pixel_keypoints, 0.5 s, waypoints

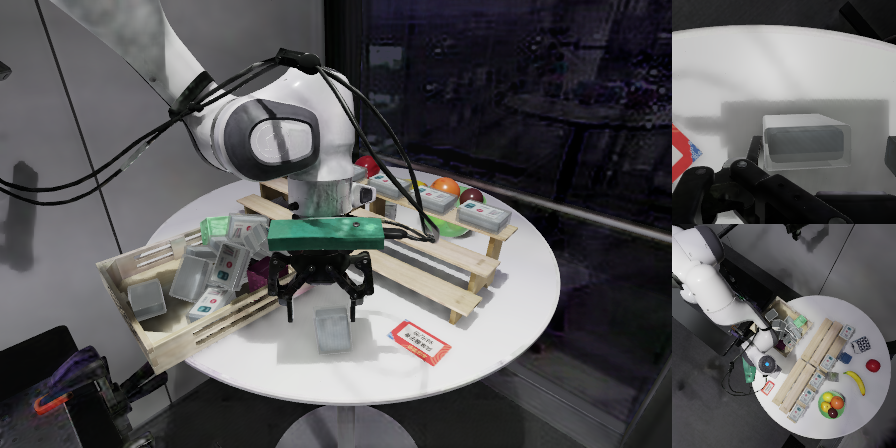R -21 143 561, 1 96 28, -100 1 0, 83. Camera 453, -1 -87 -49

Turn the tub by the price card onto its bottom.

R499536614535653505465654506
